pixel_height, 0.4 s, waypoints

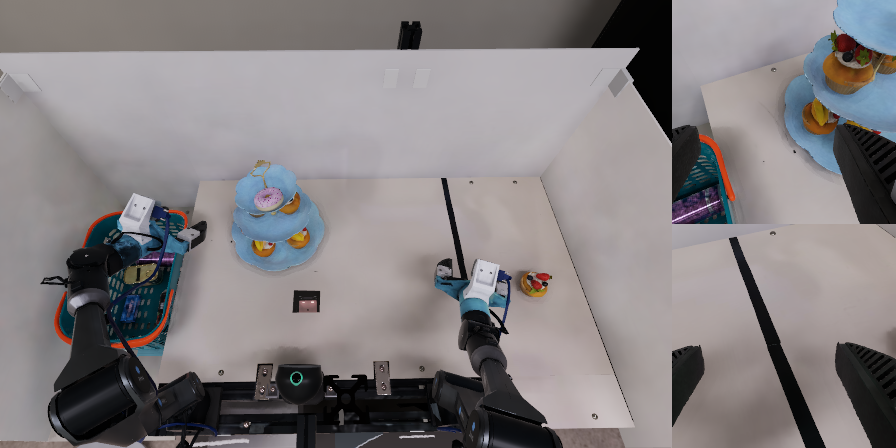R 336 841 378, 24 51 83, 95 2 -30, 91. L -352 728 453, 32 54 78, 92 1 -38, 92. Camera 935, 0 85 52, 100 -1 0

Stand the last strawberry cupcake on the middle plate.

R537286105509555492501 L182220208500500500501
